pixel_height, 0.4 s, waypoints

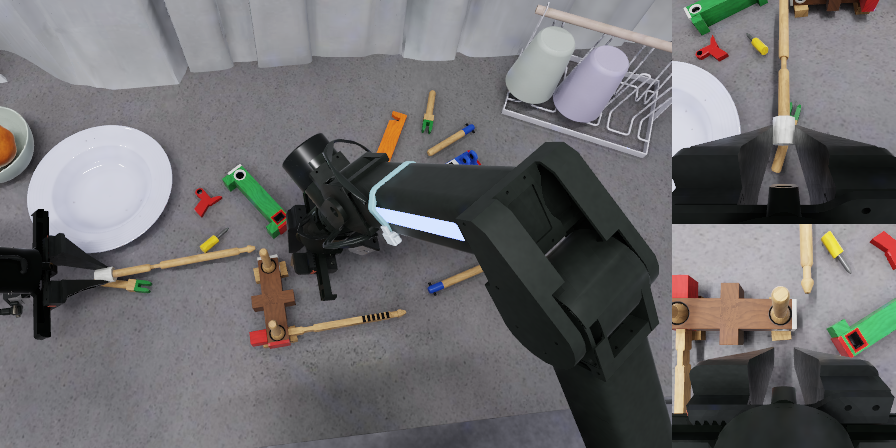R -55 702 237, -41 91 -5, -18 -3 98, 18. L -328 689 205, 63 76 17, 19 7 -98, 19. Camera 756, 1 92 38, 100 -1 0

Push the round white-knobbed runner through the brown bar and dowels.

R289262041497500502499 L099288047495502501481
